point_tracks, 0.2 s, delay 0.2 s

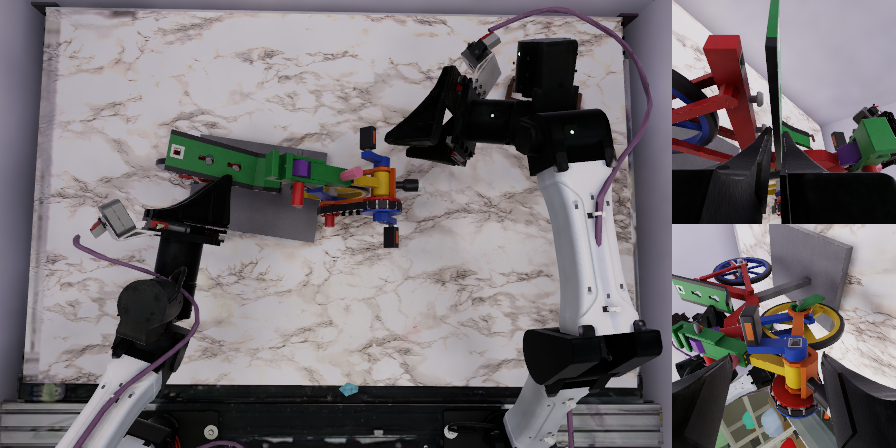R 102 -121 661, -82 -18 54, 52 15 84, 73. L -168 -60 650, 16 -98 8, 55 2 -83, 5. Camera 853, 1 -8 -100
0: (489.6, 148.1, 0.596)
1: (393.2, 130.5, 0.622)
2: (418.2, 150.0, 0.700)
10: (203.3, 265.3, 0.641)
11: (221.2, 181.4, 0.640)
12: (215.4, 182.4, 0.661)

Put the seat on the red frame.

0: (489.6, 148.1, 0.596)
1: (393.1, 130.4, 0.621)
2: (418.3, 150.0, 0.700)
10: (204.0, 265.9, 0.644)
11: (221.3, 182.5, 0.645)
12: (216.6, 183.3, 0.662)
